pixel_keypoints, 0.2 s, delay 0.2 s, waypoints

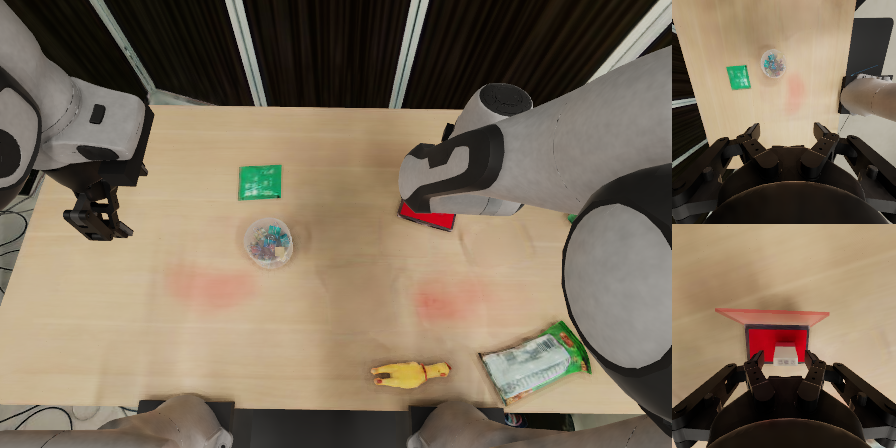R 224 -49 810, -1 36 93, 95 28 -10, 64. L -281 -32 519, -2 38 92, -2 92 -38, 85. Camera 793, 1 -37 -93

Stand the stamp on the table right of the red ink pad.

R620428508593463504613471509
